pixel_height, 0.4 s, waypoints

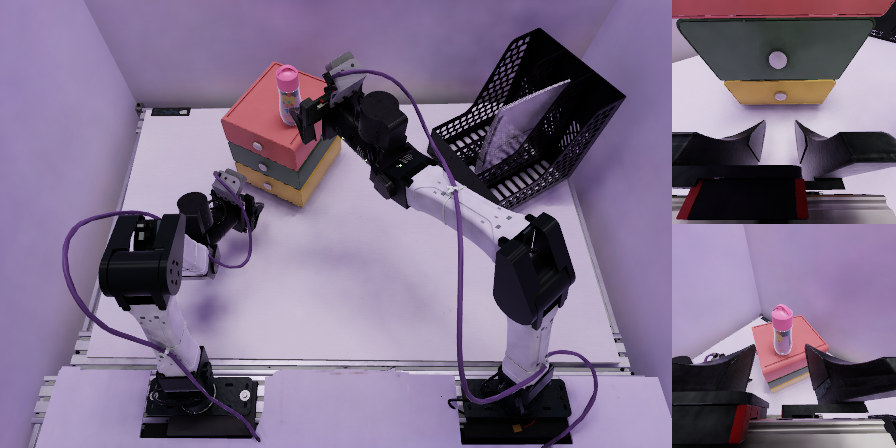R -56 632 634, -64 -6 76, 77 0 64, 79. L -208 912 597, 46 24 85, 88 0 -48, 45. Camera 972, -1 86 50, 100 1 0

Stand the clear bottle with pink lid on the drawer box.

R311107324496500497499 L252201061500500500501
